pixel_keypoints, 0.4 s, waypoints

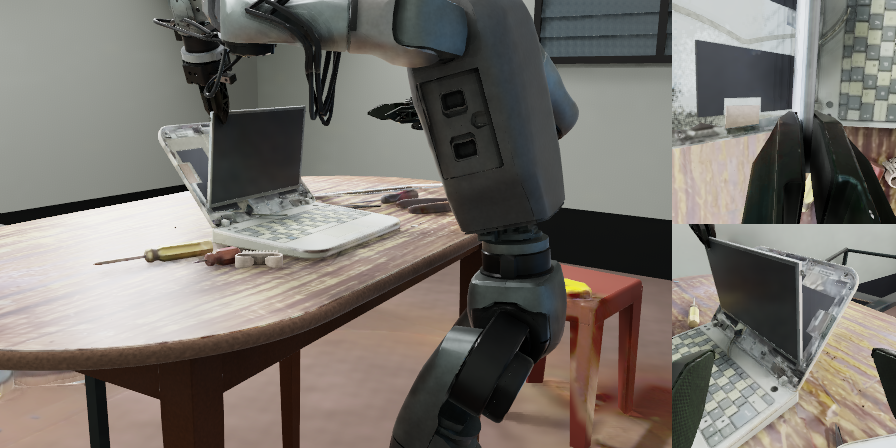R 81 -192 1258, -95 11 -28, -30 -19 94, 81. L -170 -158 1050, 13 82 55, 84 20 -50, 5. Camera 253, 0 -98 -21

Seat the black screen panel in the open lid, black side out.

R607331500557340498535336502 L364228504389346503380344501
